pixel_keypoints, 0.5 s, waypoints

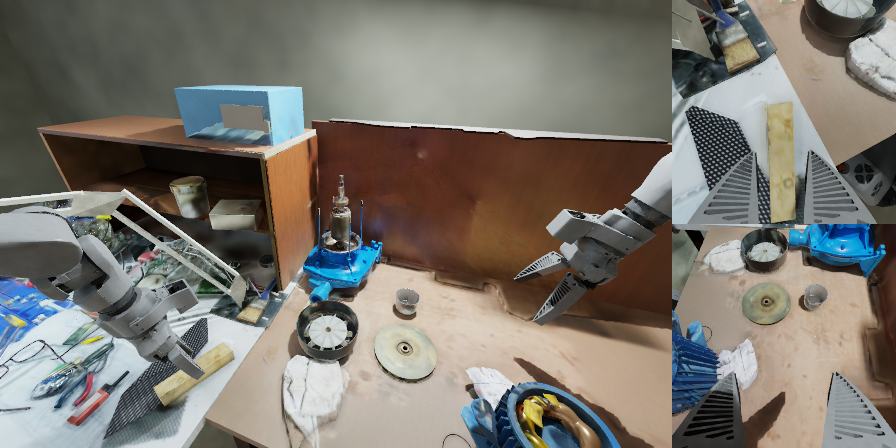R 438 167 614, -41 73 54, 26 -48 84, 119. L -330 315 619, 17 76 63, 70 35 -62, 65. Base. Camera 651, 0 -87 -50

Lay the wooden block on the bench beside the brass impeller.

R740558499704648494682578504 L330668519367727513352688519 B500500500
